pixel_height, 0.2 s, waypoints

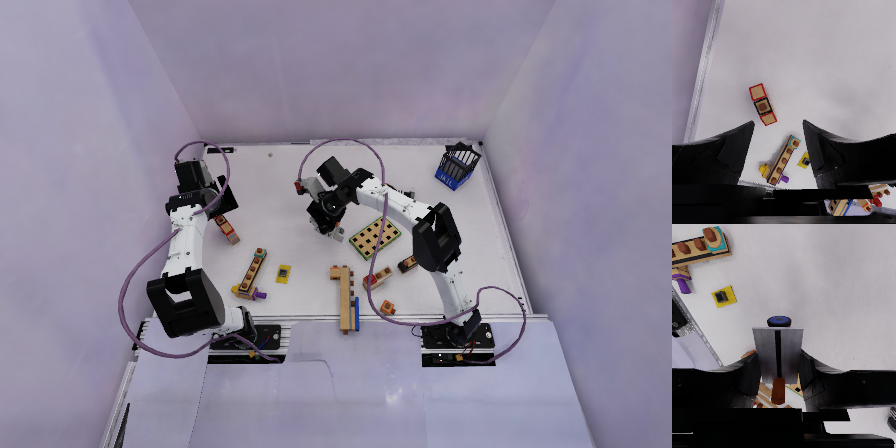R -51 850 501, -55 83 4, 39 22 90, 49. L -364 781 520, -14 77 63, 92 -13 37, 74. Camera 953, -2 86 51, 100 2 0

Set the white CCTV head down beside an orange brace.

R326233083507475485459 L208217167488497506499
